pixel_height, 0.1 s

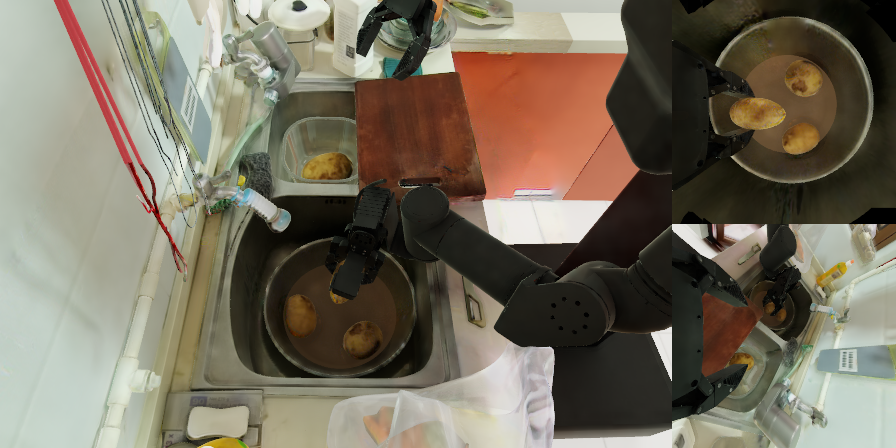R 71 558 732, -47 77 -44, -58 11 81, 103. L 29 864 462, -15 99 7, -93 -16 32, 60. Camera 957, 0 83 56, 100 0 0

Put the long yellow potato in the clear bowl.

R365077402501495494494 L351266116497516512460
